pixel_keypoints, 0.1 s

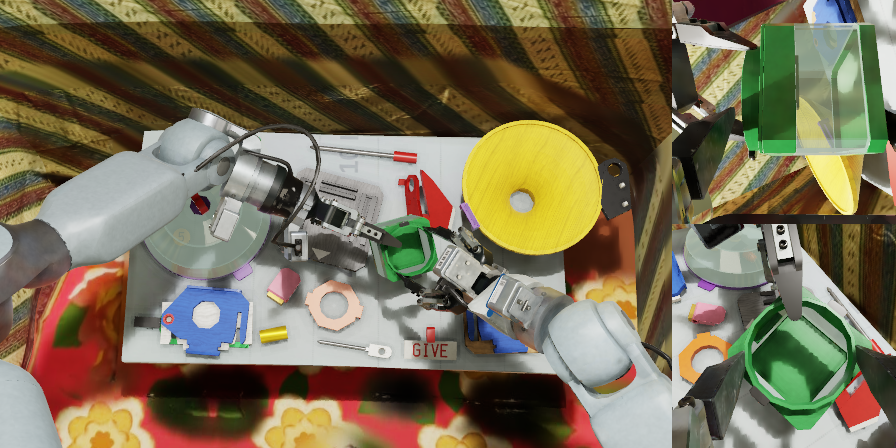R 107 39 1171, -60 -33 73, 51 -86 3, 71. L 75 25 1202, 89 40 22, -21 -7 98, 87. Camera 1316, 0 -27 -96

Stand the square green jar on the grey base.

R640591500564578500591507500 L461464496528511498548520493
